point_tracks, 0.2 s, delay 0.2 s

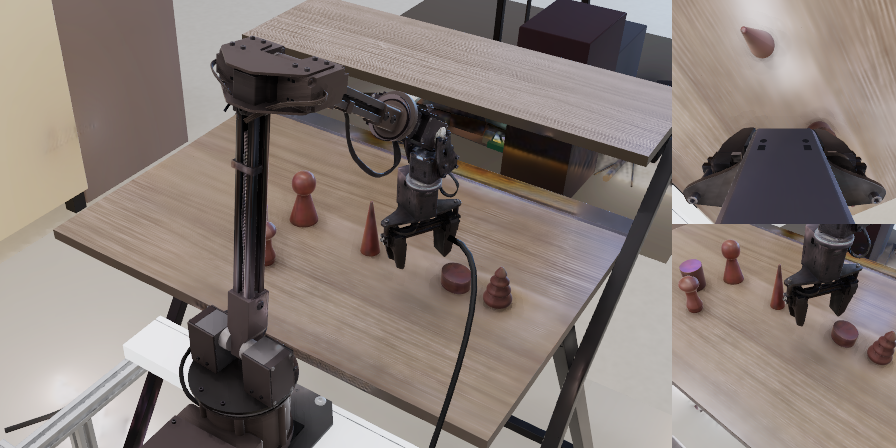R 98 30 1032, 1 81 59, 90 -26 34, 49. Camera 680, 0 -81 -59
0: (425.3, 163.0, 0.962)
1: (393.8, 257.9, 1.021)
2: (445.2, 242.2, 1.044)

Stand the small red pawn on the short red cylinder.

0: (367.0, 147.4, 0.959)
1: (337.3, 243.5, 1.017)
2: (391.0, 228.2, 1.041)
